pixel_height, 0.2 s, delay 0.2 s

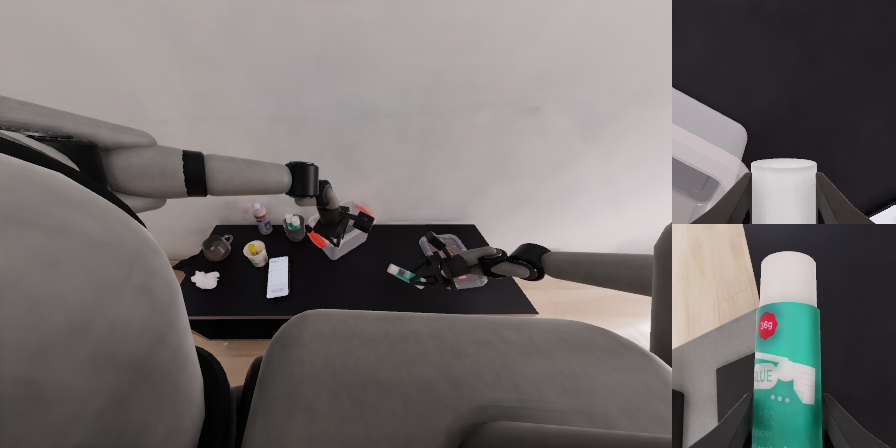R 222 491 263, -87 50 -4, 21 45 87, 29. L 8 429 348, 20 98 -6, -39 2 -92, 26. Base. Camera 623, 0 72 70, 100 0 0

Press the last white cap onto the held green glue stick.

R408278131494501502471 L339245184499502504474 B500500500
